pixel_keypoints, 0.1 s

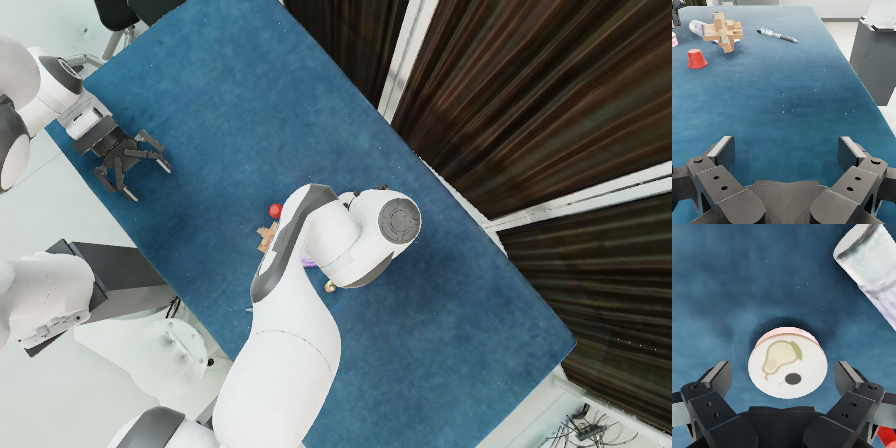R 40 -33 1016, -17 -9 98, -74 67 -7, 85. L -404 -88 1031, 60 71 36, -75 66 -6, 85. Camera 1048, 0 -9 -100

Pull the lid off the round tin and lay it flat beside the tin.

R527483516532455514498501514 L275377500299464500336417500
